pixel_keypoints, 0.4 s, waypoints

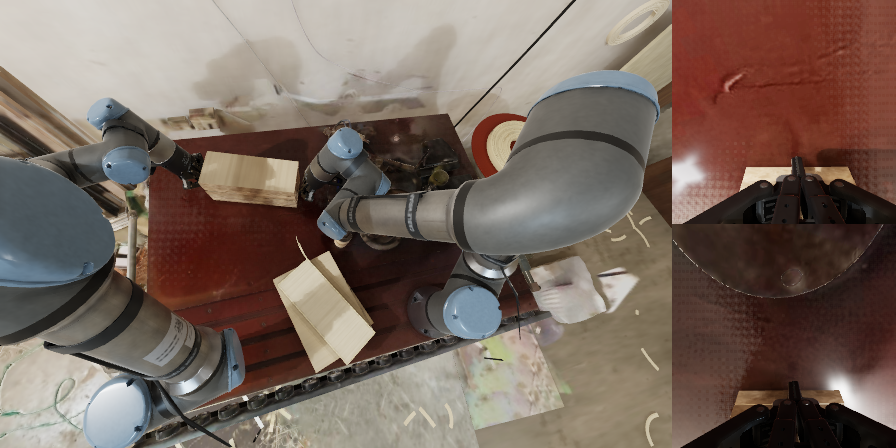R -116 -110 829, -47 27 84, -5 94 -33, 0. L -423 -139 804, 26 33 91, 6 -94 33, 0. Camera 776, 11 -33 -94

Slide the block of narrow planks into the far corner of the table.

R476427506464449503463453507 L345408504376434503373442503
